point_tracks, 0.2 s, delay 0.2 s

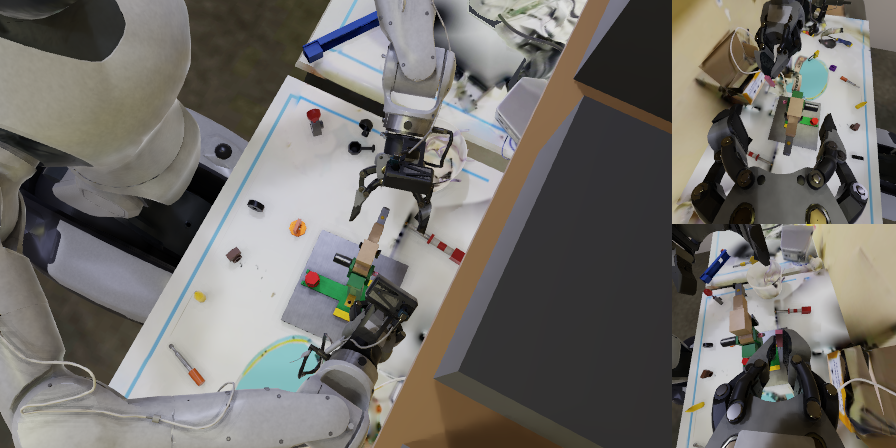R 88 115 964, 42 -59 69, 83 55 -3, 8. L 80 3 966, -17 97 18, -98 -19 6, 99. Camera 1199, 0 -29 -96
0: (362.2, 352.0, 0.881)
1: (383.9, 291.5, 0.965)
2: (398.8, 301.4, 0.964)
10: (401.0, 151.6, 0.944)
11: (349.7, 219.2, 0.969)
12: (423.2, 233.2, 0.962)

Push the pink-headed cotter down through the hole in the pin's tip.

0: (360.9, 337.6, 0.880)
1: (383.8, 270.5, 0.947)
2: (395.5, 275.9, 0.945)
10: (401.0, 151.7, 0.944)
11: (349.4, 219.1, 0.969)
12: (423.4, 233.3, 0.962)
